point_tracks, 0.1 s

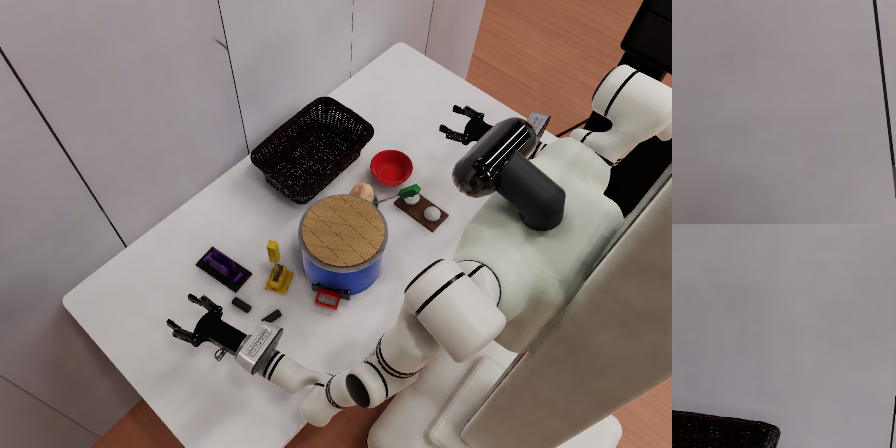R 278 -250 1376, -83 -44 34, 55 -76 36, 62. L -303 176 1144, -87 -45 21, 48 -68 55, 62. Camera 1202, 0 -53 -85
0: (498.3, 139.4, 1.335)
1: (443.7, 131.8, 1.361)
2: (460.0, 108.2, 1.391)
10: (234.3, 341.8, 1.119)
11: (196.8, 297.0, 1.167)
12: (171.0, 328.5, 1.121)

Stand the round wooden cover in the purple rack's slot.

0: (496.6, 134.7, 1.326)
1: (441.1, 139.4, 1.361)
2: (452.4, 112.5, 1.390)
